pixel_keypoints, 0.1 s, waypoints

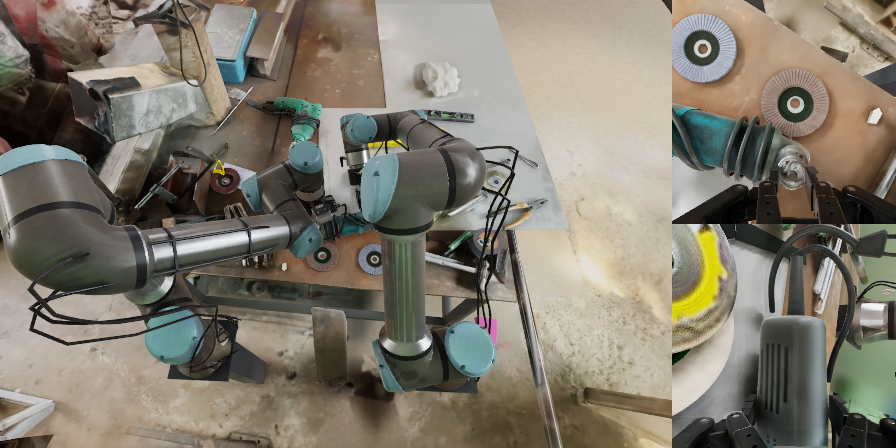R 99 -13 1131, 16 97 17, 13 15 -98, 70. L -67 -8 1064, -1 46 89, -90 39 -21, 28. Camera 1038, 1 -46 -89

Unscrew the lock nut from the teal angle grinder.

R525438500529492483533496518 L475464498475499500480491497
